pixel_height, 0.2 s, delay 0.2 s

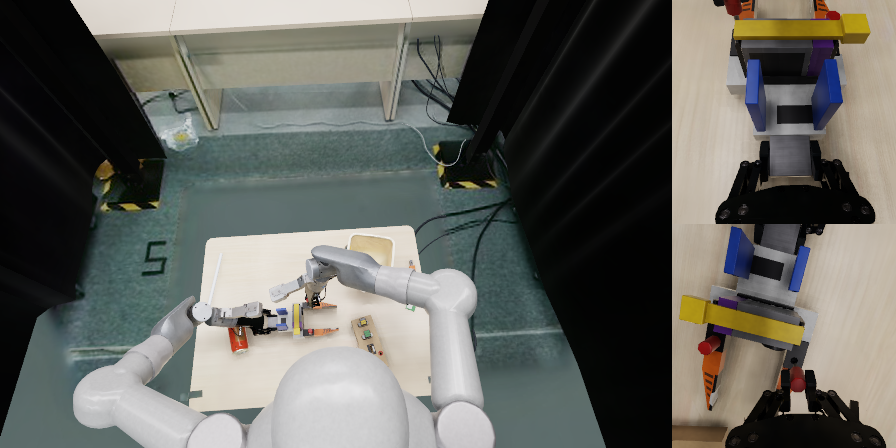R -109 1208 348, -23 97 -9, -32 1 95, 14. L -237 1273 289, 77 63 5, 7 -1 -100, 36. Camera 1299, -1 89 46, 100 2 0

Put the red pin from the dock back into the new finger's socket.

R309301085500500500486 L272322027500499501464
